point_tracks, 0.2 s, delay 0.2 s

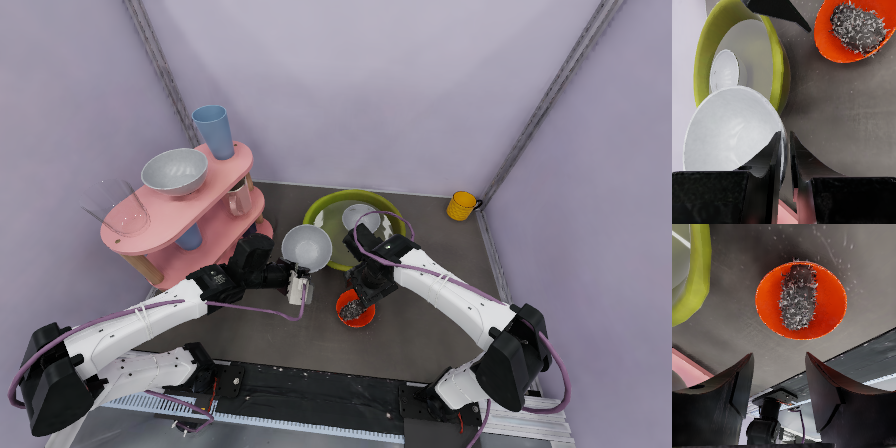R 55 187 726, -6 45 89, 51 78 -36, 51. L -79 131 722, 80 12 59, -17 99 3, 6. Camera 827, 2 -62 -79
0: (362.7, 281.6, 0.619)
1: (349.4, 281.9, 0.739)
2: (363.4, 304.7, 0.713)
10: (263.9, 272.0, 0.651)
11: (305.9, 277.4, 0.722)
12: (307.5, 267.9, 0.722)

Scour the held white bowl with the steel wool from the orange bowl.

0: (359.3, 286.2, 0.636)
1: (349.6, 287.3, 0.757)
2: (363.3, 310.1, 0.726)
10: (263.9, 271.4, 0.651)
11: (306.2, 275.4, 0.722)
12: (307.3, 268.1, 0.721)
